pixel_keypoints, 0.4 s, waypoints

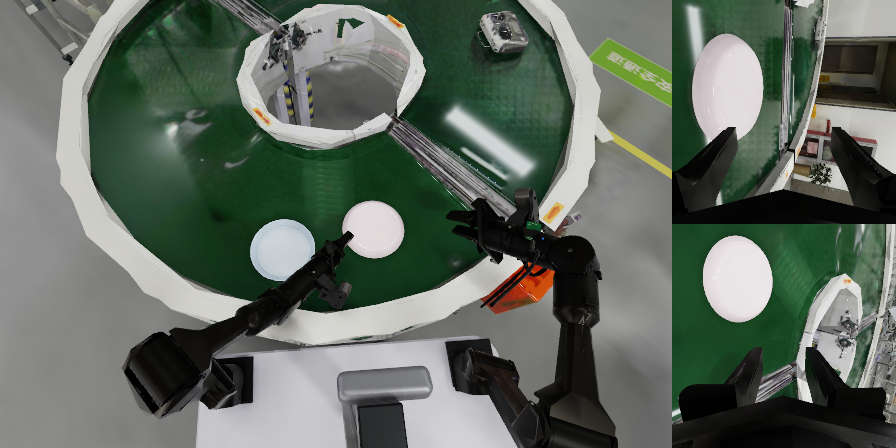R 251 -4 722, -54 -26 80, -46 -70 -54, 35. L 24 51 833, 65 -53 55, 21 -57 -79, 80. Camera 921, 0 -38 -93

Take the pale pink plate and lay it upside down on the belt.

R670522500621511502614481498 L477576507515515507504550511
